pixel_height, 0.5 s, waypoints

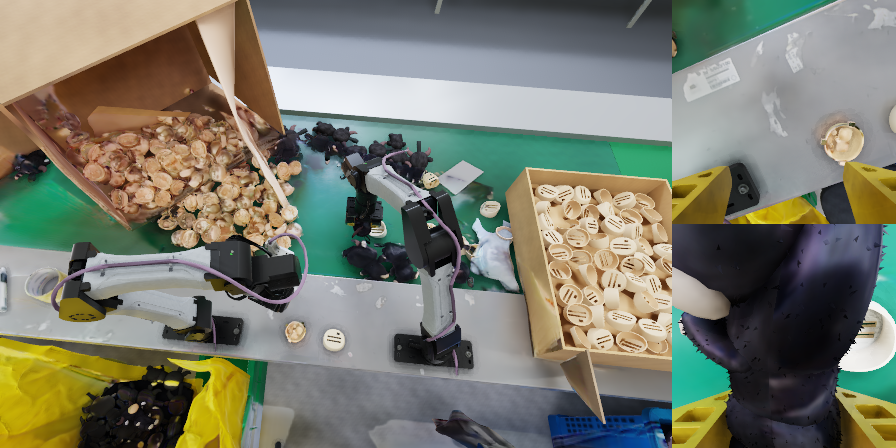R 98 898 499, 1 100 -2, 100 -1 -10, 46. L -139 787 252, 9 98 18, 90 0 -43, 64. Camera 939, 2 88 48, 100 -2 0

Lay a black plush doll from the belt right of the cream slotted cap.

R366217112501499500454 L270291152500500500501
